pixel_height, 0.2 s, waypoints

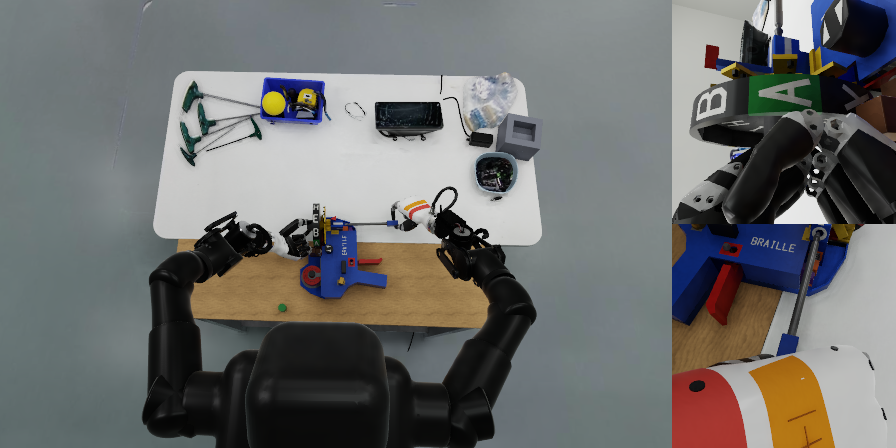R 175 1231 381, -60 77 -21, -28 4 96, 16, tips -40 131 183, -44 171 202, -46 125 145, -65 132 133, -87 137 128. L -71 1237 375, 64 25 72, -1 95 -32, 30, tips 36 106 196, 39 171 208, 41 119 149, 61 124 139, 84 127 136. Camera 1306, 0 96 29, 100 0 0

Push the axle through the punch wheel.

R394224071501500500484i500500500l500500500 L310226070500500500470t500500500i500499500m500500500
